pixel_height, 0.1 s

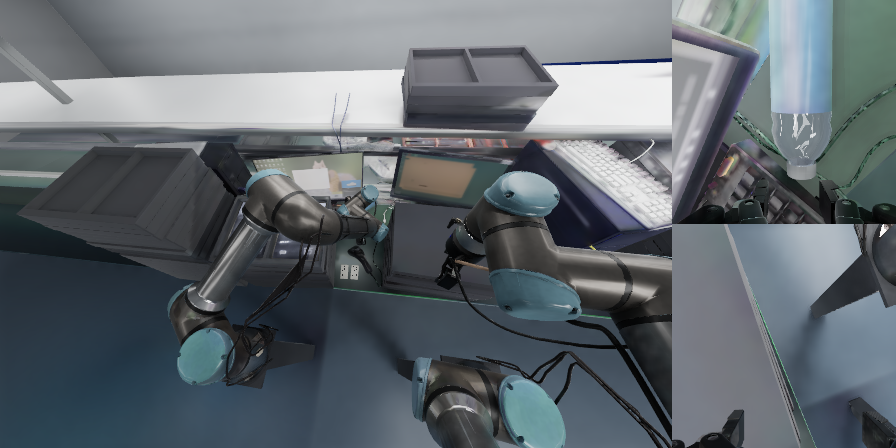R 245 549 189, 0 100 0, -50 0 -87, 88. L -7 936 663, -31 89 33, 46 44 -77, 42. Camera 1033, -7 85 53, 100 9 0

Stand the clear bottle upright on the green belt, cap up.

R443268482500500500499 L349215072503499498499
